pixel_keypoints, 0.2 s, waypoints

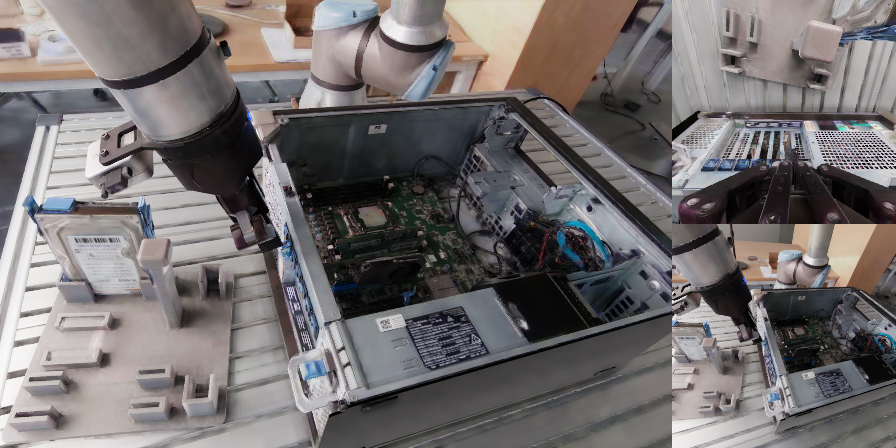R -70 16 435, 20 59 79, -31 -72 62, 0. Camera 492, 12 -69 -72

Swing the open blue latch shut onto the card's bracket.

R389411513437536513434520507
